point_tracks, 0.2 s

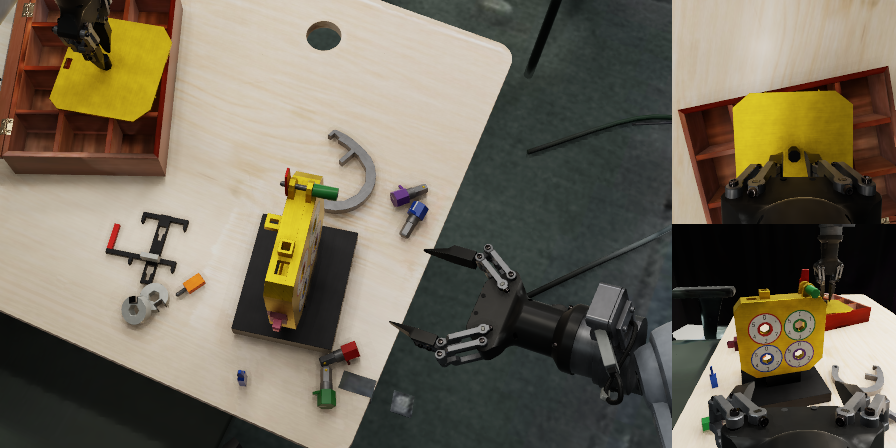R 81 68 946, -84 -24 49, 44 -83 35, 90. L -293 -211 1107, 0 39 92, -19 90 -38, 25. Camera 1015, 0 -39 -92
0: (515.7, 320.1, 0.887)
1: (389.4, 331.4, 0.927)
2: (431.7, 244.4, 0.965)
10: (76.7, -4.5, 0.996)
11: (97.8, 70.5, 1.098)
12: (108.1, 41.0, 1.115)

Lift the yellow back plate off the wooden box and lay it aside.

10: (77.5, -1.8, 1.001)
11: (98.3, 73.1, 1.103)
12: (108.8, 42.8, 1.120)
